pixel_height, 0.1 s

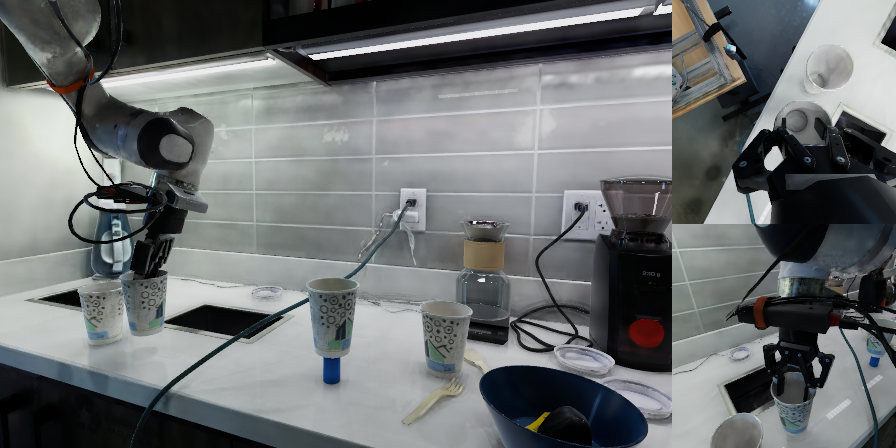R -378 193 723, -31 95 -7, -10 4 99, 50. Camera 327, 0 10 99, 100 0 0

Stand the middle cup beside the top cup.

R143295112503501500499
